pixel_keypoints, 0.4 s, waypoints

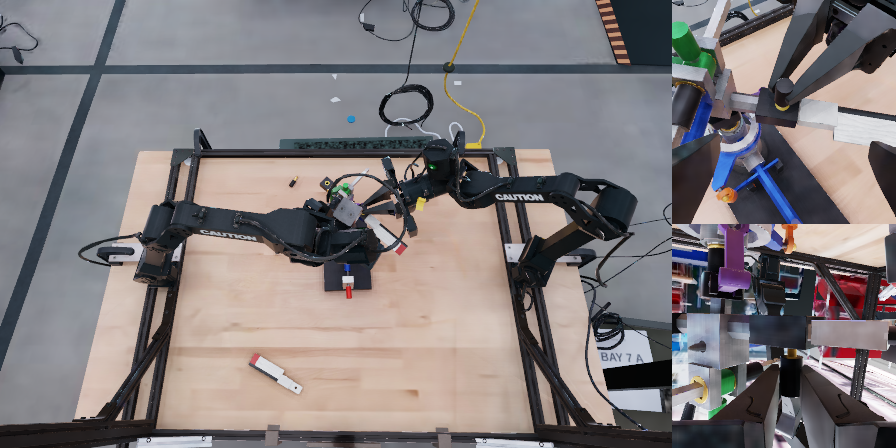R 70 -35 911, -93 34 11, 29 90 -33, 11. L 37 1 873, 41 -25 87, 81 55 -22, 79. Camera 1023, -2 -40 -92

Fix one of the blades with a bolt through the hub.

R581452508530473506532485510 L493525500537521499498481501
